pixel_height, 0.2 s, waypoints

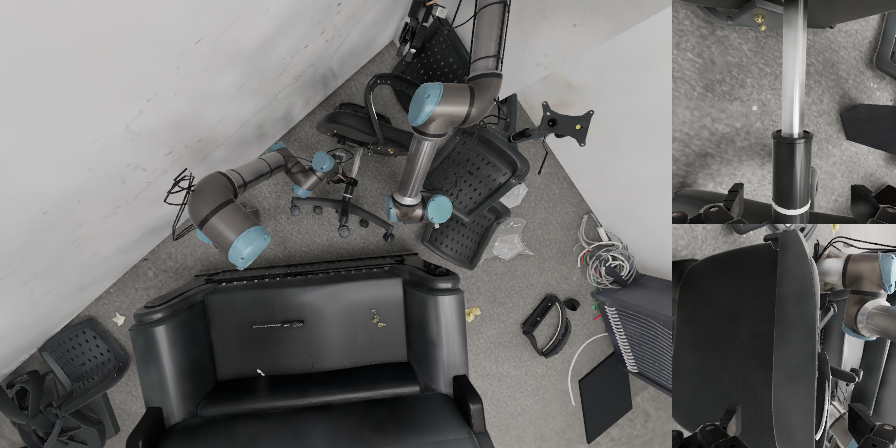R 290 949 502, -23 54 -81, 11 -81 -58, 87. L 103 1199 68, 37 91 -21, 87 -41 -27, 87. Camera 1529, 5 99 -11, 100 -5 0

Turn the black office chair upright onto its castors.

R401065572500500500500 L347184309
